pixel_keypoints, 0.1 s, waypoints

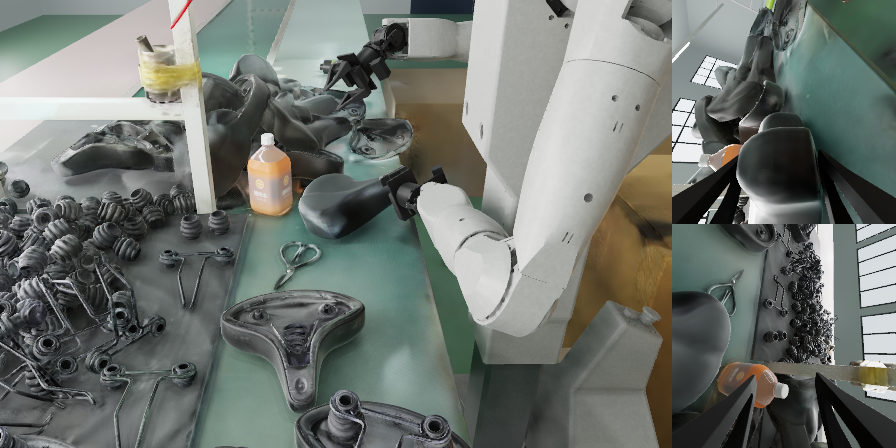R -4 -292 1321, -61 73 -29, -57 -67 -48, 53. L 128 -83 1365, -36 -21 91, 42 84 35, 64. Camera 682, 0 -87 -49

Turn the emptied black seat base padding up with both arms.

R530266506508334508491303511 L579455502557453496551429505
